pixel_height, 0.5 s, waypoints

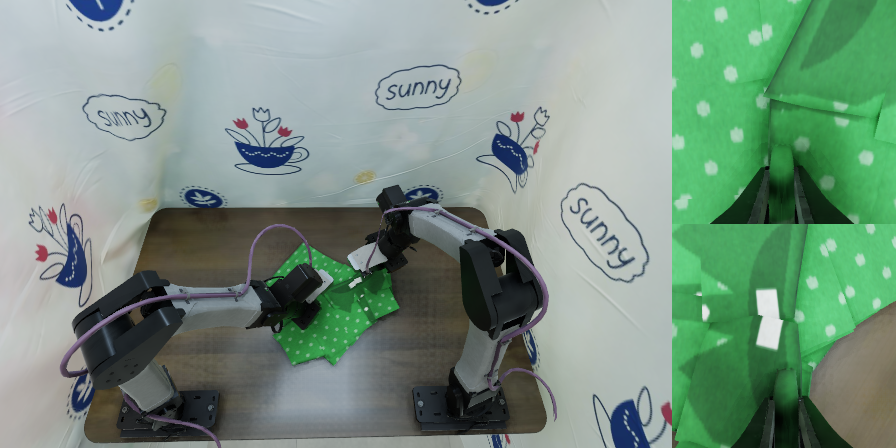R 111 812 413, -35 93 -5, -51 -15 85, 11. L -42 850 325, 33 87 36, 74 0 -68, 11. Camera 880, 2 83 56, 100 -3 0

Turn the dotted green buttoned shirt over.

R372265082501499511489 L310300057510504508489
